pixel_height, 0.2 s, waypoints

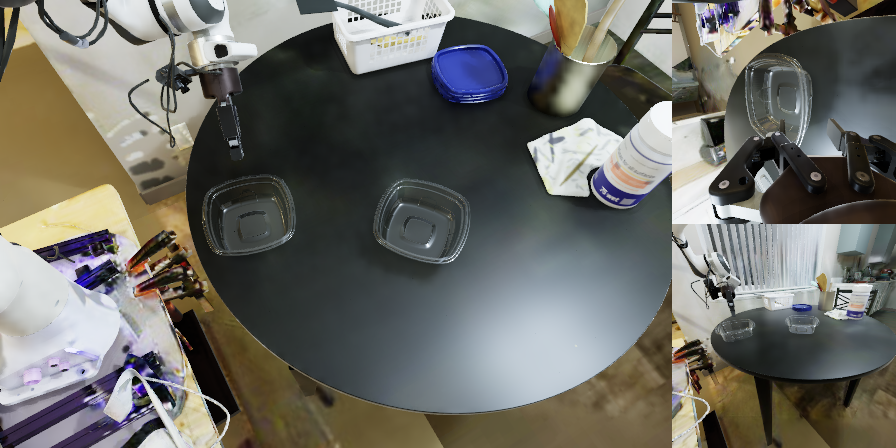R -204 687 563, 17 69 -70, -17 72 67, 57. Camera 780, -1 86 50, 100 1 0

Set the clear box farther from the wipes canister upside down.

R240172065503499501499
